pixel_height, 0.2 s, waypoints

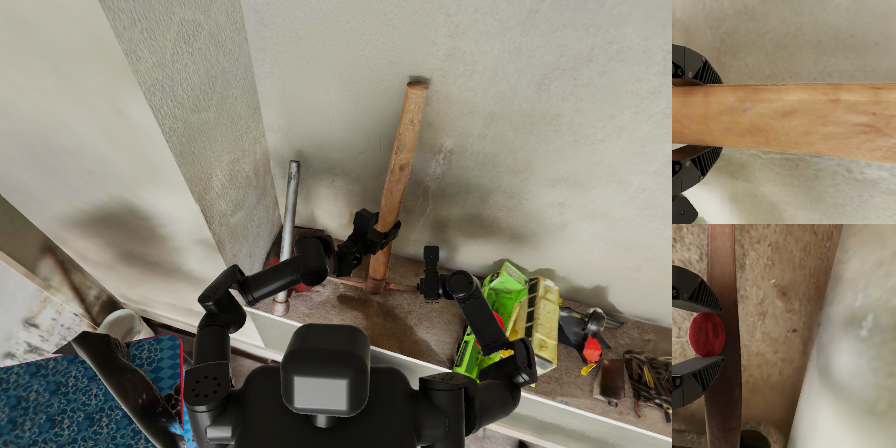R 341 1320 585, 22 92 31, 97 -20 -11, 42. L 168 1042 694, 61 30 73, 78 -7 -62, 48. Camera 1387, 0 84 55, 100 0 0

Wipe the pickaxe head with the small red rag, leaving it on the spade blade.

R425293059498498503489 L390220345500500500457
